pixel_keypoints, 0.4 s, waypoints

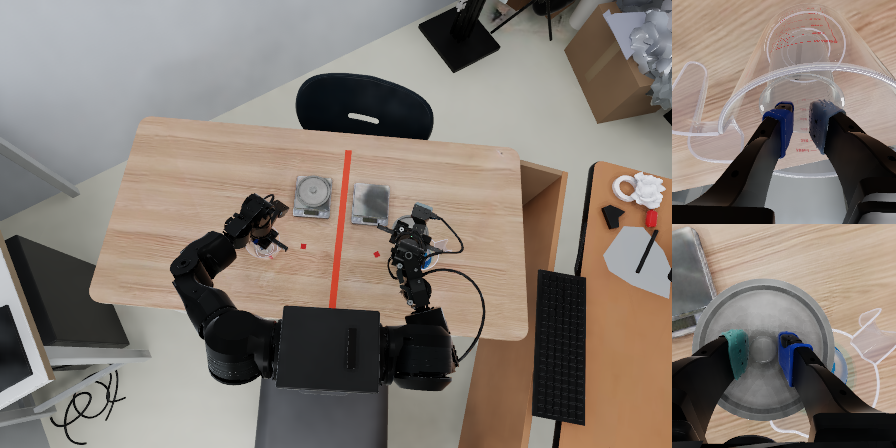R 194 17 1100, 22 -27 94, 92 38 -10, 17. L -202 52 1149, -13 46 88, 83 54 -16, 11. Camera 1182, 1 -30 -96

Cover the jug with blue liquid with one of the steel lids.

R583555496581529496588533497 L422485448431522454419511455
